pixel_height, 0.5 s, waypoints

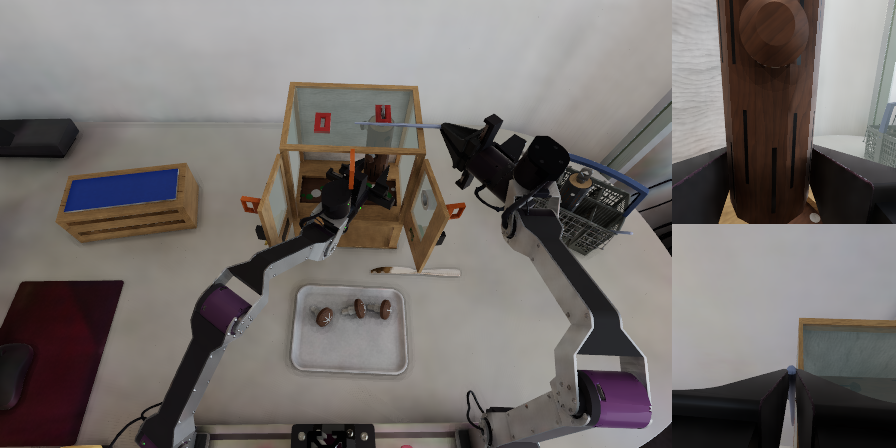R 208 477 501, -56 0 83, 1 100 0, 6. L 102 644 557, 53 0 85, 85 0 -53, 51. Camera 848, 1 85 52, 100 -1 0

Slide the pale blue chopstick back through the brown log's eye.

R486125378500500500494 L377165204500500500459
